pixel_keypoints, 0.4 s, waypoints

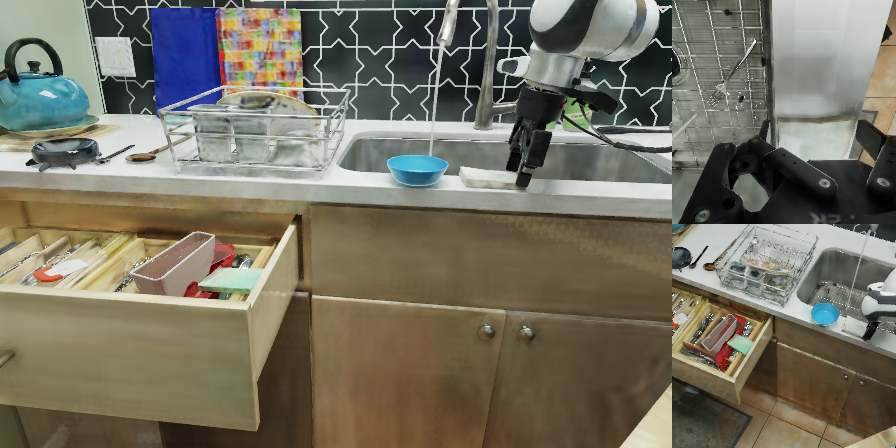R 332 -83 866, -15 90 42, -14 40 -91, 89. Camera 271, 0 -92 -39

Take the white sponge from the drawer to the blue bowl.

R705316485678403484690428488
